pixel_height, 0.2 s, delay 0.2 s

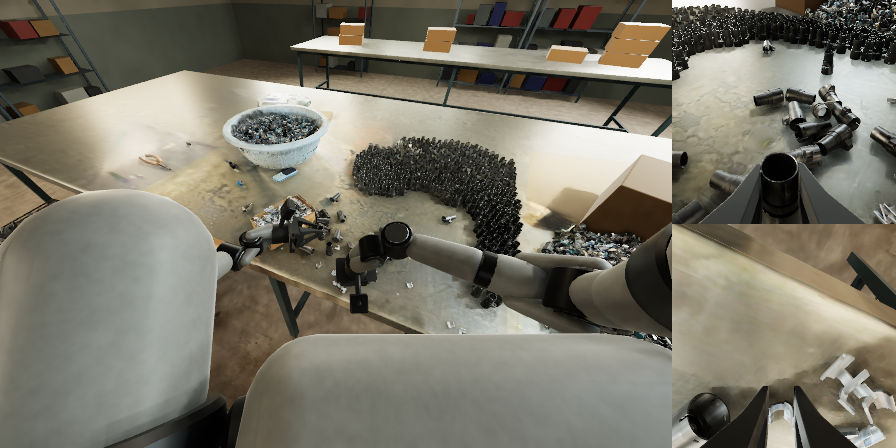R 50 597 352, -1 99 16, -100 0 -3, 13. L -50 508 471, 96 14 24, 24 0 -97, 18. Base. Camera 610, 0 71 70, 100 0 0

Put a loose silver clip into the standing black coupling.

R355279026498516499487 L319231101500500500482 B500500500
